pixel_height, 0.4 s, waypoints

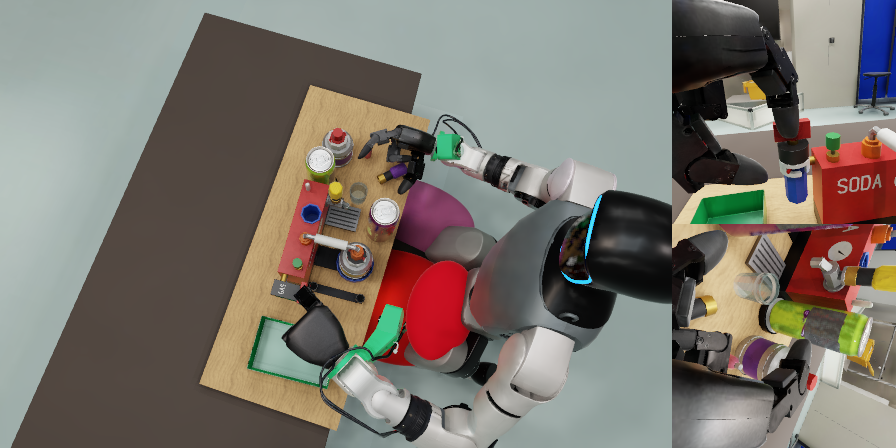R 90 1000 370, -65 28 -71, -74 -43 51, 94, tips -7 29 134, -10 139 127, -42 41 60. L -39 917 88, -26 89 36, 44 45 -78, 33, tips 4 -66 130, -1 -107 126, -42 -41 59. Camera 1110, 0 97 26, 100 0 0

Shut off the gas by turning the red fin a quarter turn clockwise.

L310314192501500498497t500501500i500501500
